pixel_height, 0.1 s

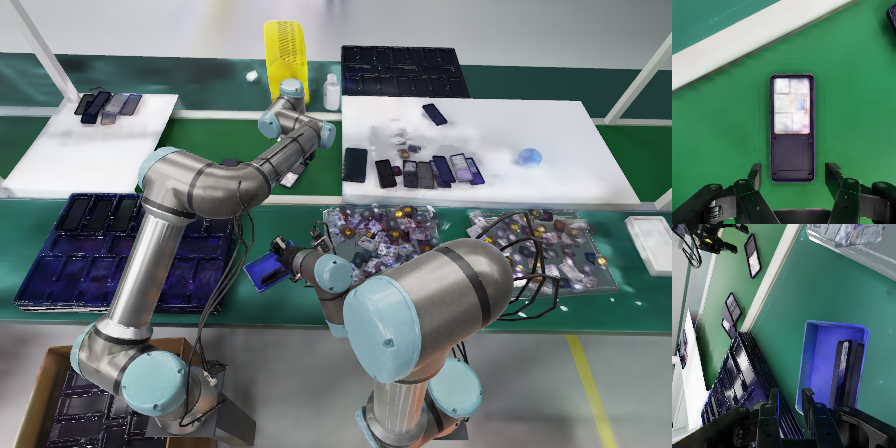R -142 905 517, -52 67 53, 47 74 -47, 26. L -114 1003 967, 0 100 -1, -90 0 43, 67. Camera 1039, 2 82 57, 100 -3 0

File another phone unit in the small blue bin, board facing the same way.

R277254134500500500499 L298165018500500500499
